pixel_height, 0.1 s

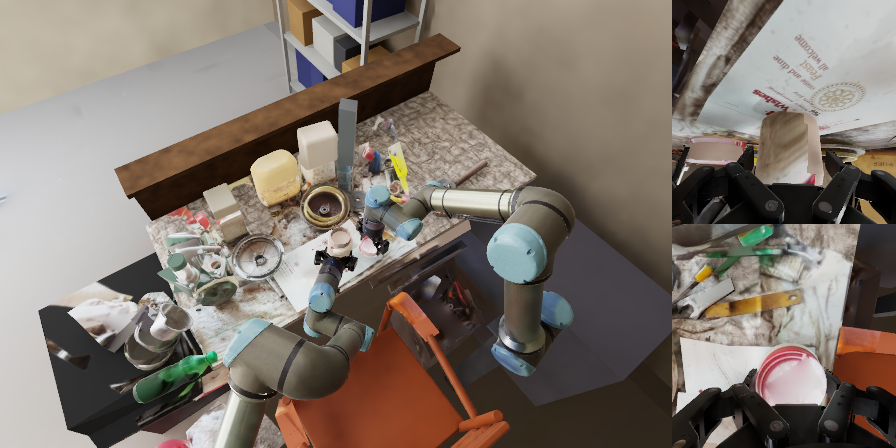R 130 1214 691, 1 100 -1, 65 -1 -76, 80. L 10 1203 665, 17 53 83, -98 1 20, 88. Camera 1267, 0 84 55, 100 0 0

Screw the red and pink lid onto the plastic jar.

R371237120501495501460
